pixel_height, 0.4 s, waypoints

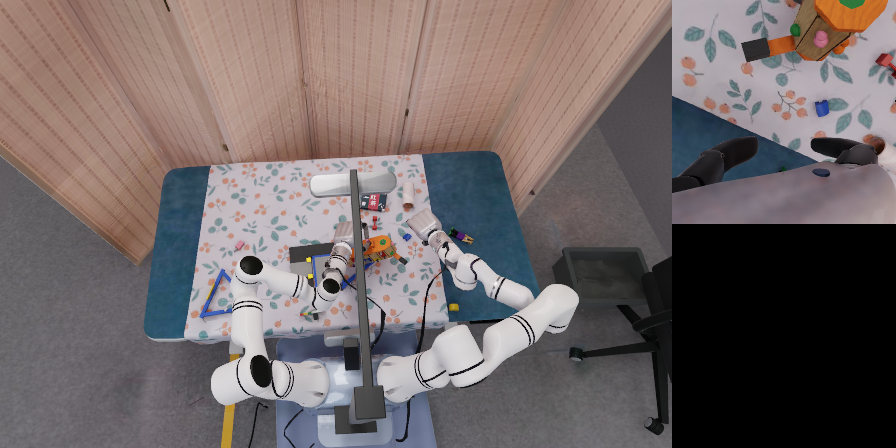R 253 1176 567, 0 100 1, -50 -1 87, 44, tips -9 93 126, -21 128 150, -26 82 95, -39 82 75, -56 86 66. L 81 1170 546, 79 61 2, 3 -6 100, 12, tips 13 96 110, 38 116 137, 39 81 90, 54 82 79, 65 87 60. Camera 1359, -2 89 46, 100 2 0

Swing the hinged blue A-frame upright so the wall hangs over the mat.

R419236184500500500506t500500500i500499500 L351240208506499486488i500500500r500500500
